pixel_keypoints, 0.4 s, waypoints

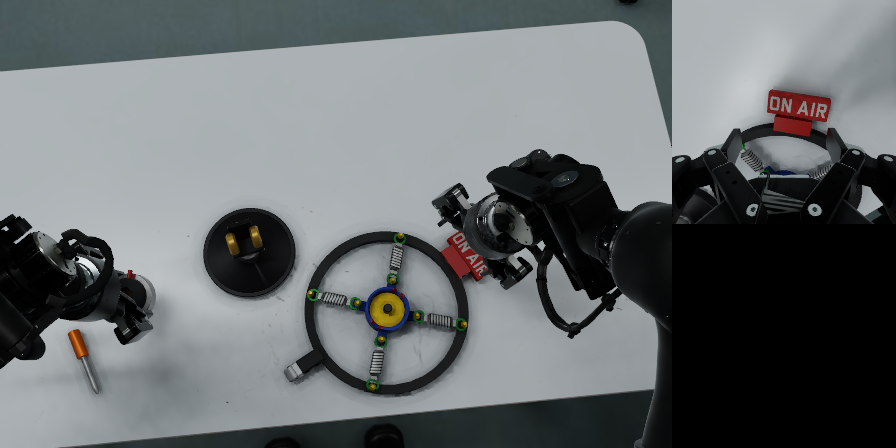R 176 30 1017, -12 20 97, 63 77 -8, 86. L -271 97 983, 13 17 98, -60 -77 21, 64. Camera 1044, 0 -29 -96

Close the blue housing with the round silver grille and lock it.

R656515438568481413624564456 L269621463326568451345607461
